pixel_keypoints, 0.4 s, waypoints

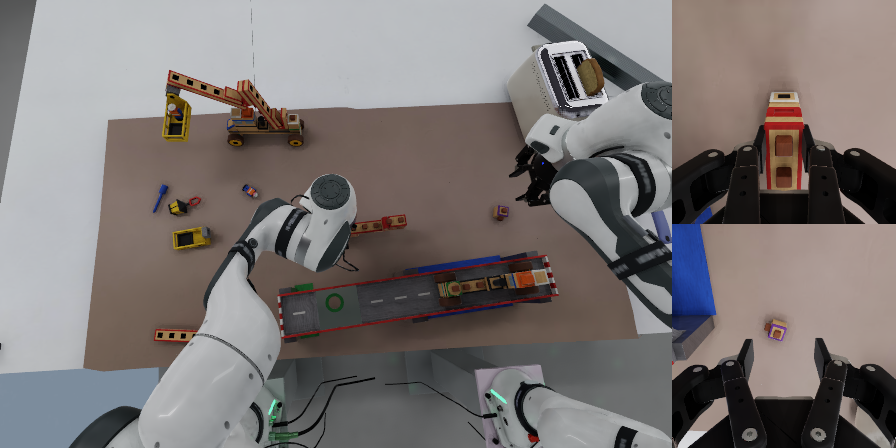R 435 -89 740, -1 22 98, -13 -97 22, 57. L 17 17 869, 8 22 97, -13 -97 22, 32. Camera 934, 1 -23 -97

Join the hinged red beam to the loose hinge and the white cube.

R715414500685469499677420501 L503497518505507511506517519
